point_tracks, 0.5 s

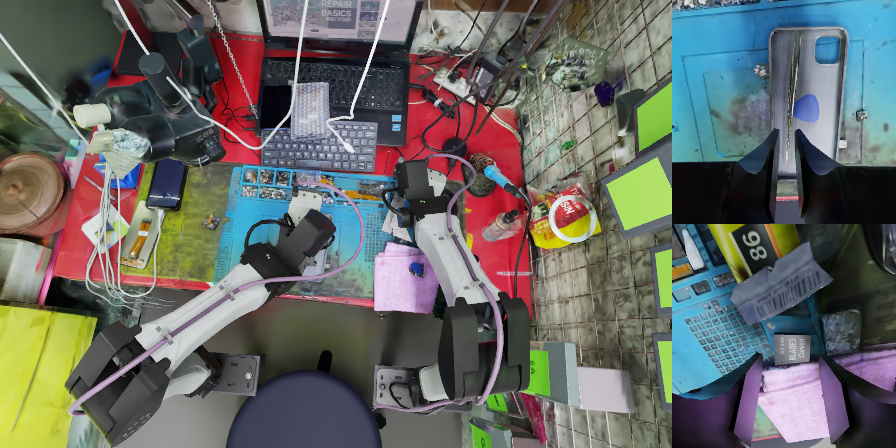R 156 17 885, 12 -1 99, 93 36 -11, 49. L -75 43 850, 7 -33 94, 99 17 -1, 13. Camera 885, 1 -29 -96
0: (407.6, 233.1, 0.766)
1: (390.2, 226.0, 0.889)
2: (418.9, 236.9, 0.881)
10: (292.2, 267.7, 0.736)
11: (309.0, 245.1, 0.849)
12: (294.2, 242.5, 0.850)

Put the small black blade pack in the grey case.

0: (407.3, 233.9, 0.771)
1: (390.2, 226.7, 0.895)
2: (418.8, 237.7, 0.886)
10: (287.3, 266.3, 0.728)
11: (305.5, 242.5, 0.840)
12: (290.6, 240.4, 0.841)
